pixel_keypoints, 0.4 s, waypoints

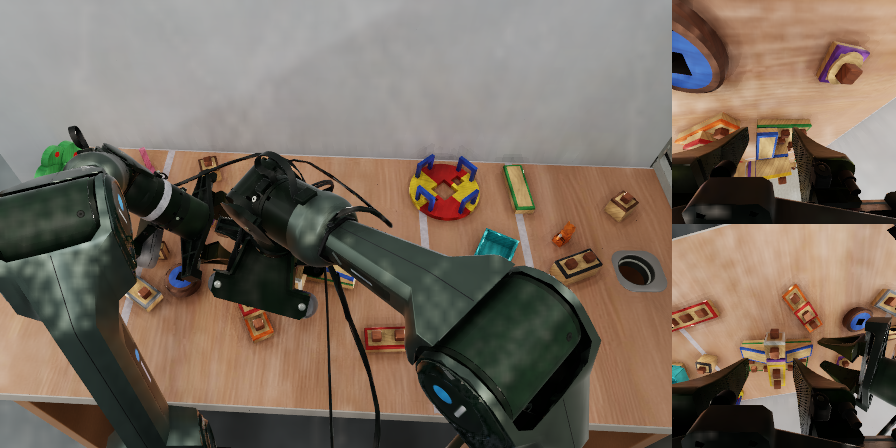R -57 46 698, 5 32 95, -96 -24 13, 52. L -152 27 802, 57 39 72, 3 -89 46, 54. Camera 712, 0 -58 -81

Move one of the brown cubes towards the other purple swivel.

R486508455515573460462530465 L319443452382461469369528484
